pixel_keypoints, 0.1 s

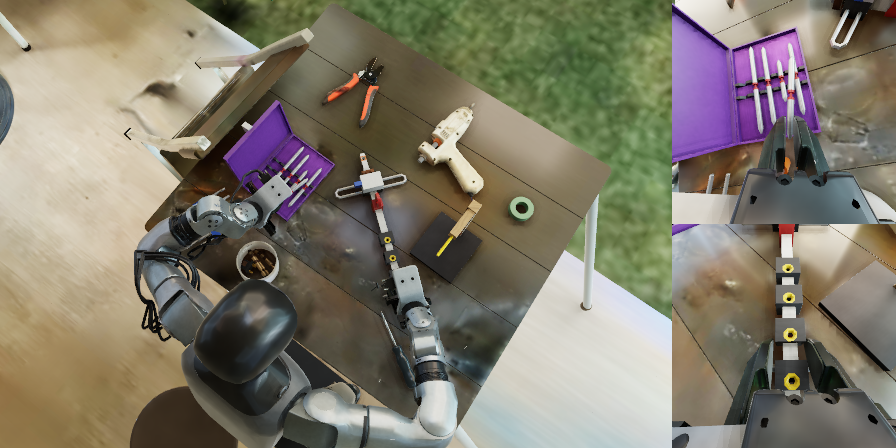R 134 125 1238, -18 -45 87, 97 -22 8, 33. L -126 -50 1266, 40 -26 88, 64 77 -6, 7. Camera 1237, -1 -29 -96

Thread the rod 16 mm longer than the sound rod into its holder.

R579637500553590500573584500 L419500499455493496451482498
